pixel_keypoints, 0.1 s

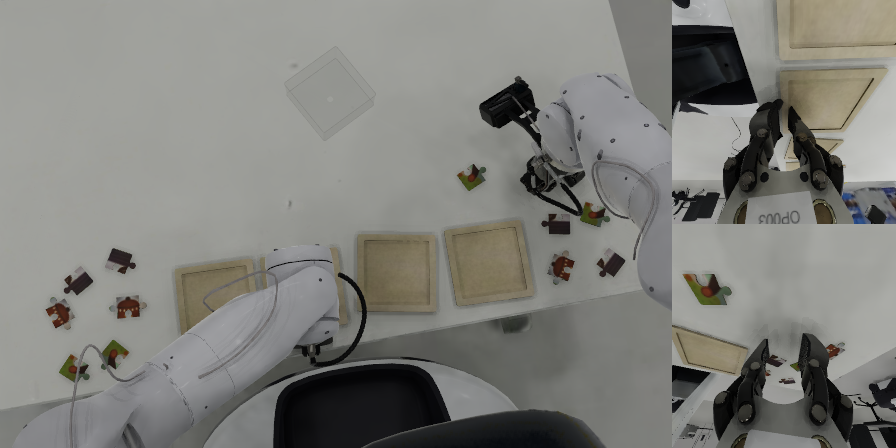R 294 -63 1432, -2 25 97, 83 -54 15, 42. L -37 137 1386, 0 24 97, -14 -96 24, 6. Camera 1392, 0 -24 -97

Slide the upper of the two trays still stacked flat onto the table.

R728394497692450498724417497 L471628500471627501476670498
